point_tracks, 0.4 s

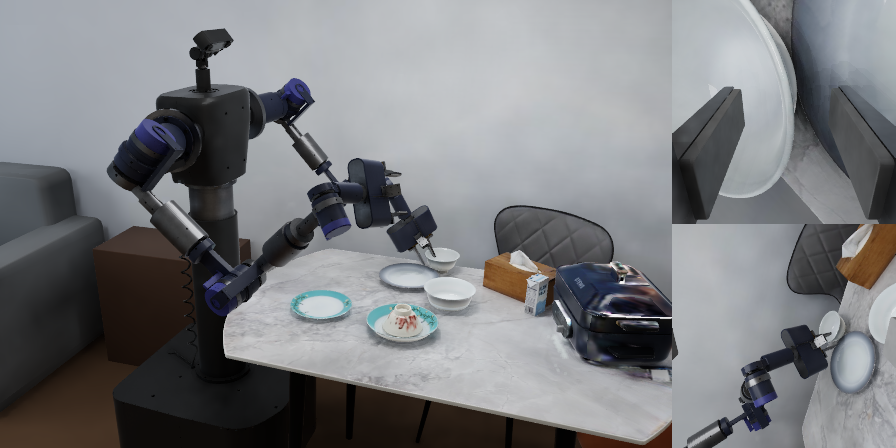R 156 -74 1569, 61 -3 80, 15 99 -8, 90. L 312 114 2162, 46 76 45, -82 56 -11, 37. Camera 907, 0 -94 -34
0: (371.7, 193.6, 1.473)
1: (395.4, 172.5, 1.573)
2: (402.3, 216.1, 1.564)
10: (413.2, 230.6, 2.108)
11: (420.6, 262.1, 2.159)
12: (434.2, 252.5, 2.166)

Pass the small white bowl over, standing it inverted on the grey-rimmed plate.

0: (372.0, 194.9, 1.478)
1: (395.5, 174.0, 1.578)
2: (402.2, 217.4, 1.569)
10: (413.8, 231.6, 2.109)
11: (421.3, 262.9, 2.161)
12: (434.7, 253.5, 2.167)
